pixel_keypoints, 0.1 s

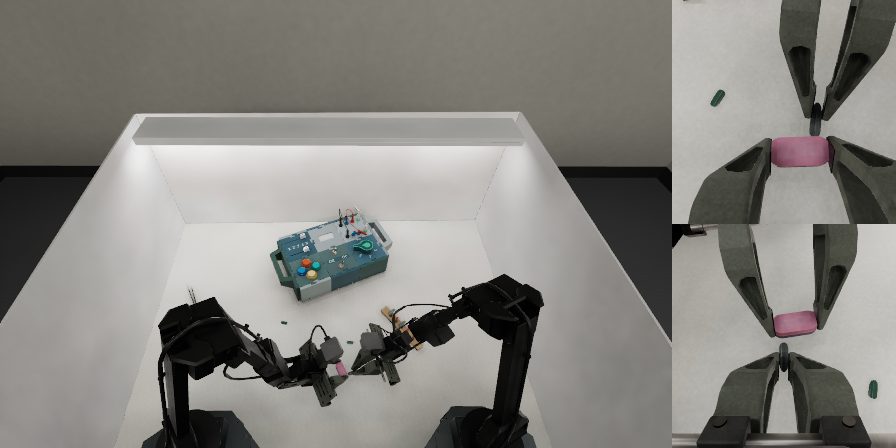R 56 378 891, -69 61 39, -25 -71 66, 5. L 10 376 886, 63 28 73, 42 67 -62, 36. Camera 975, 1 -67 -74

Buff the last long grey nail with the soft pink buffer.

R556685500523722503520712497 L468732487499726511495716485
